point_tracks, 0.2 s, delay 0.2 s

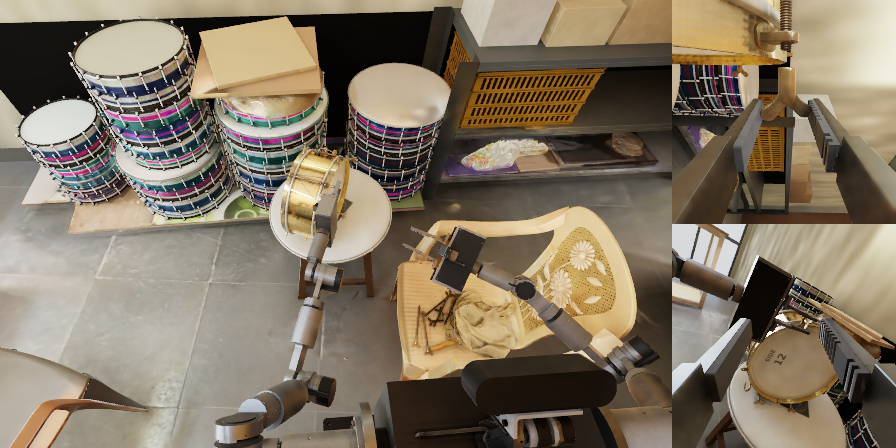R 203 38 1033, -87 -41 26, 44 -89 7, 43. L 7 -113 1201, 25 -78 57, 0 -59 -81, 31. Camera 1328, 1 -58 -81
0: (453.3, 257.3, 1.002)
1: (406.0, 248.5, 1.031)
2: (416.1, 227.5, 1.036)
10: (328.3, 217.6, 1.133)
11: (338.2, 182.7, 1.181)
12: (338.2, 193.4, 1.221)

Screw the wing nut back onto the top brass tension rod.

0: (450.2, 257.6, 1.016)
1: (403.5, 248.7, 1.041)
2: (413.4, 228.9, 1.057)
10: (328.3, 217.7, 1.133)
11: (338.3, 186.1, 1.193)
12: (338.3, 190.3, 1.209)
